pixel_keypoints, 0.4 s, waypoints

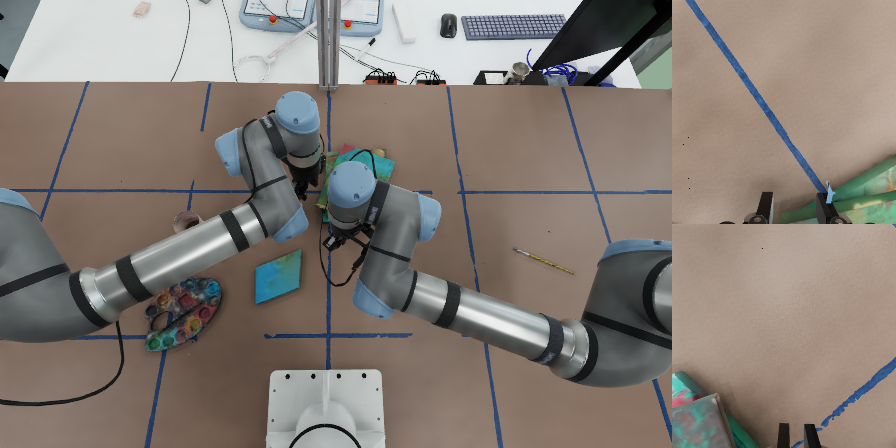R 21 35 799, -2 33 94, -68 69 -26, 15. L -76 -94 844, -2 34 94, 57 -77 29, 43. Camera 829, 2 -34 -94

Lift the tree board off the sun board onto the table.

R523479514523495514514514511 L476396514485417514472446510
